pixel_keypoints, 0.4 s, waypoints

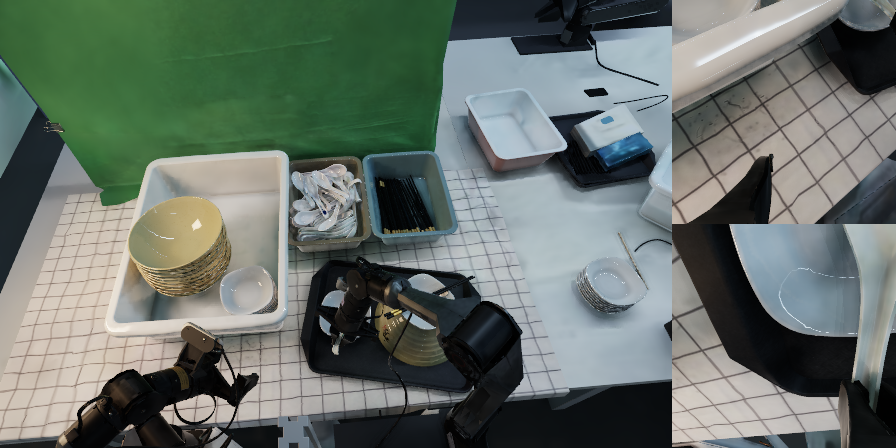R 6 263 933, -25 70 67, 92 39 -7, 11. L -203 286 813, 47 10 88, 83 27 -48, 98. Camera 990, -3 -57 -82

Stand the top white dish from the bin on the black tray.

R517633519499673517507678519 L351736500421736498377694502
